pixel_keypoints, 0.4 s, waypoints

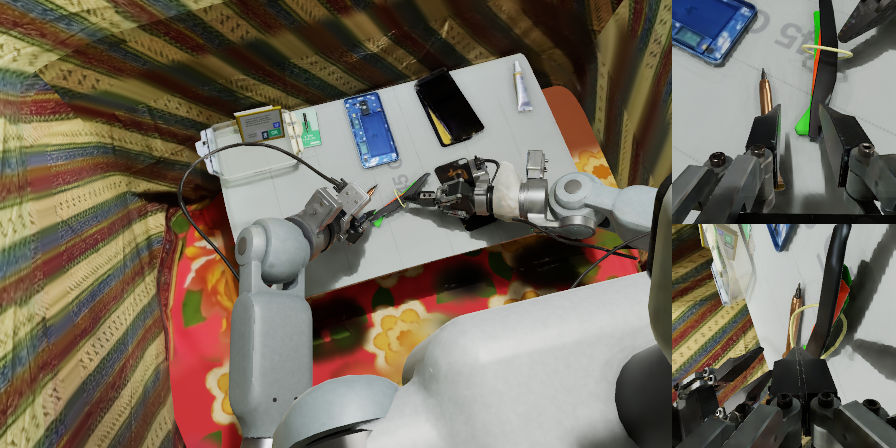R 137 -47 1075, -91 -3 42, 37 45 81, 1. L 58 -31 1058, 50 -24 83, 69 69 -22, 25. Camera 1056, -1 -30 -96

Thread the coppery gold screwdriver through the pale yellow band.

R636463500571459502574465498 L486511502528493502507469502
